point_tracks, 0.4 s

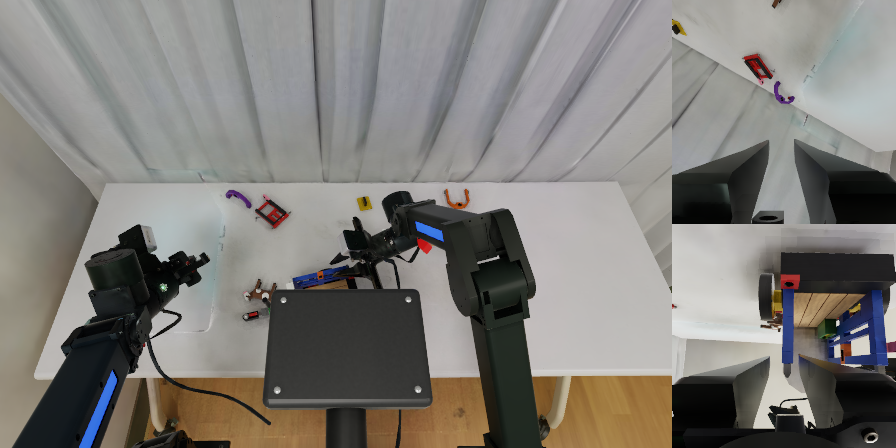R 1 95 833, -85 43 31, 25 84 -48, 27. L -271 72 707, 10 -30 95, -87 44 23, 21. Camera 852, 0 -52 -85
0: (386.2, 245.2, 0.796)
1: (333.8, 258.7, 0.844)
2: (339.3, 278.2, 0.822)
10: (151.3, 295.0, 0.593)
11: (178.6, 268.3, 0.711)
12: (196.1, 259.1, 0.702)

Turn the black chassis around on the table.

0: (384.4, 246.1, 0.797)
1: (333.9, 265.2, 0.839)
2: (336.2, 273.5, 0.829)
10: (151.4, 295.1, 0.593)
11: (178.7, 268.3, 0.711)
12: (196.1, 259.1, 0.702)
